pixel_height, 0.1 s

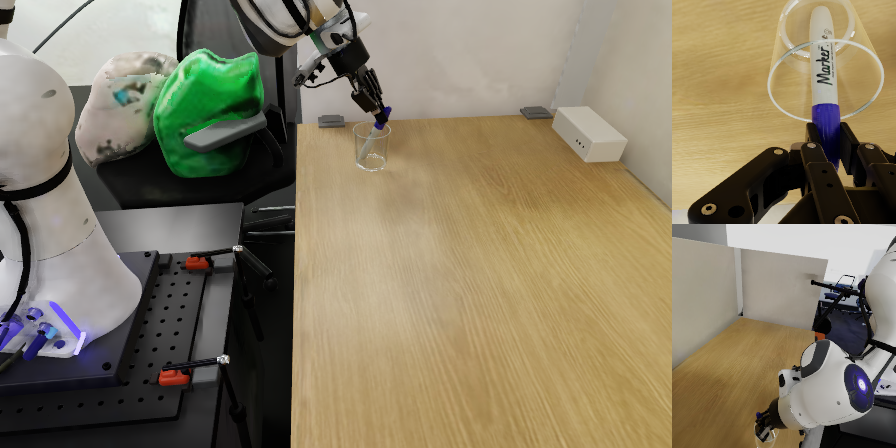R 91 403 847, 51 85 -14, 23 2 97, 20. Camera 523, -1 64 77, 100 2 0

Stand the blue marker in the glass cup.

R382116120502499500486
